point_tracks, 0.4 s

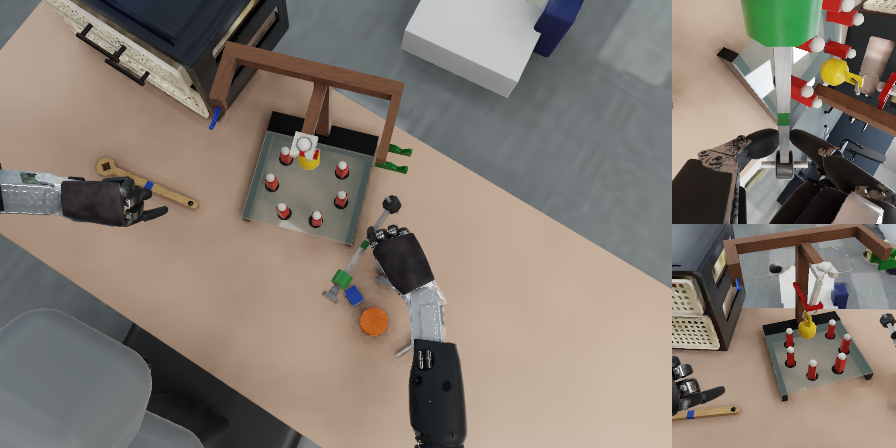R 62 13 1014, -32 -60 73, -48 -57 -67, 7, tips 23 34 157, 9 50 147, -2 34 79, -16 33 80, -26 24 71. L -287 -34 973, 70 -12 70, 67 47 -58, 41, tips -23 15 163, -11 66 149, 2 34 81, 17 32 80, 27 23 72. Camera 1097, 1 -23 -97
0: (401.9, 280.2, 0.926)
1: (376.9, 236.2, 1.023)
2: (369.7, 227.0, 1.005)
3: (0.023, 0.034, 0.157)
4: (0.009, 0.050, 0.147)
5: (-0.002, 0.034, 0.079)
6: (-0.016, 0.033, 0.080)
7: (-0.026, 0.024, 0.071)
10: (80.2, 210.6, 0.888)
11: (165.0, 211.0, 0.955)
12: (146.0, 193.9, 0.990)
13: (-0.023, 0.015, 0.163)
14: (-0.011, 0.066, 0.149)
15: (0.002, 0.034, 0.081)
16: (0.017, 0.032, 0.080)
17: (0.027, 0.023, 0.072)

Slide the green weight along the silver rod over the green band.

0: (377.9, 288.2, 0.934)
1: (340.9, 230.7, 0.996)
2: (339.0, 225.6, 0.978)
10: (91.6, 222.2, 0.863)
11: (180.0, 230.8, 0.920)
12: (161.0, 216.1, 0.967)
13: (-0.023, 0.016, 0.163)
14: (-0.010, 0.065, 0.149)
